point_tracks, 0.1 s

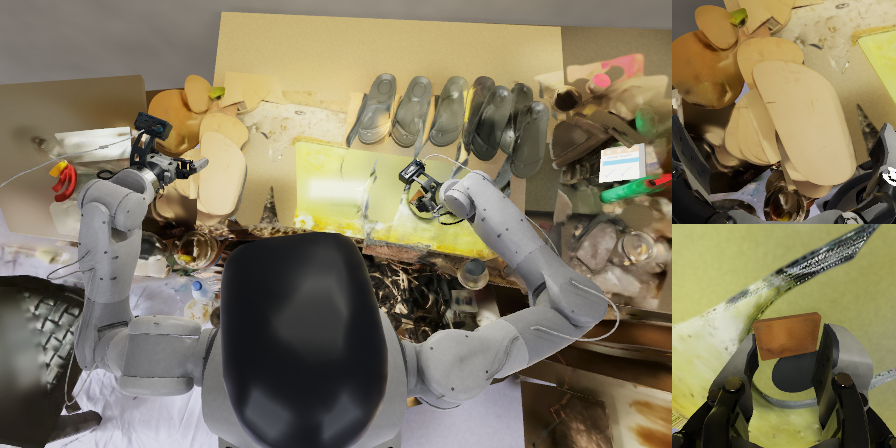R 244 -73 1191, -29 -2 96, 73 -65 21, 43. L -361 -174 968, 26 -57 78, 94 34 -7, 126. Camera 1132, 0 -30 -95
0: (442.0, 197.3, 1.076)
1: (412.4, 206.0, 1.184)
2: (427.2, 192.1, 1.197)
10: (152.4, 174.8, 0.875)
11: (211.7, 160.7, 0.963)
12: (155.2, 140.6, 0.973)

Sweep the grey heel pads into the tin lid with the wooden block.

0: (452.2, 204.6, 1.070)
1: (423.6, 210.0, 1.180)
2: (435.6, 200.0, 1.190)
